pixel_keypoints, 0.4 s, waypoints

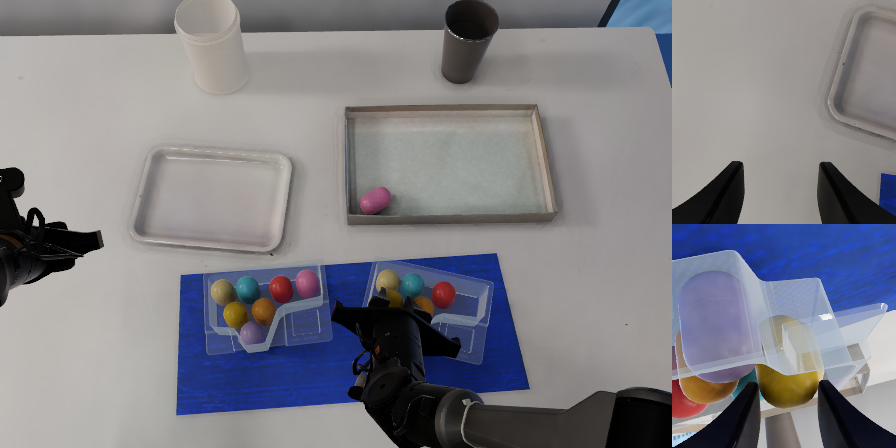R 78 107 815, 6 -37 93, -95 -31 -6, 30. L -353 25 730, -14 -10 99, 98 -19 12, 40. Camera 855, -1 -42 -91

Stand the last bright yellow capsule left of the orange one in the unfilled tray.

R560693506580630505536609506 L172554500235525500189538500
